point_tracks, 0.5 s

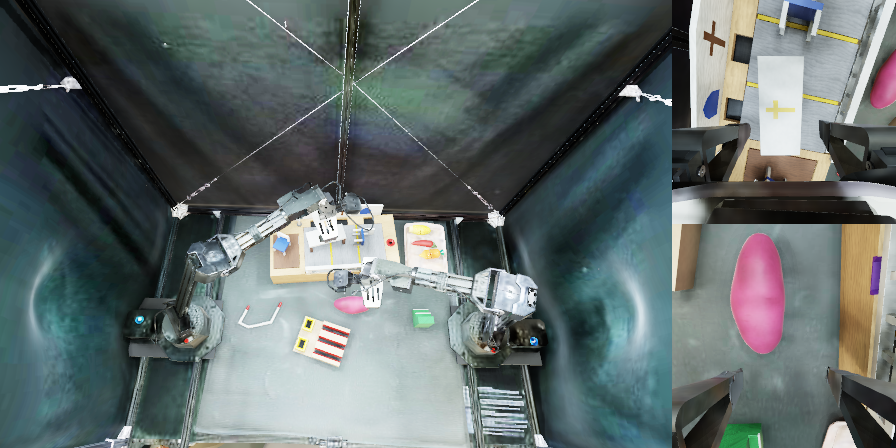R 108 212 1166, -3 42 91, 1 -91 42, 64. L -37 19 1155, 8 41 91, 29 86 -42, 64. Camera 1249, 3 -43 -90
0: (375.1, 280.3, 1.057)
1: (370.6, 304.2, 1.148)
2: (370.0, 278.1, 1.183)
10: (319.7, 213.2, 1.046)
11: (327.9, 242.0, 1.137)
12: (320.5, 218.6, 1.172)

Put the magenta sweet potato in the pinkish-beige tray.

0: (374.1, 282.8, 1.072)
1: (370.1, 306.4, 1.163)
2: (369.5, 280.5, 1.198)
10: (319.2, 212.0, 1.041)
11: (327.8, 240.9, 1.133)
12: (320.5, 217.2, 1.168)
